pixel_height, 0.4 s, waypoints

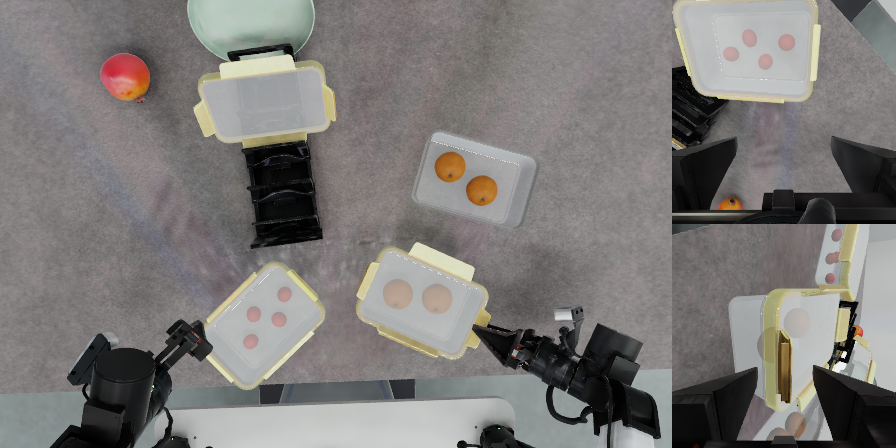R 242 766 -204, -76 56 33, -52 -83 22, 50. L -232 680 -207, 6 97 23, -71 21 -67, 92. Camera 856, 0 100 -4, 100 0 0

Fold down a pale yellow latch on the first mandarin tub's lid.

R500339135486501498543 L176347176500500500501
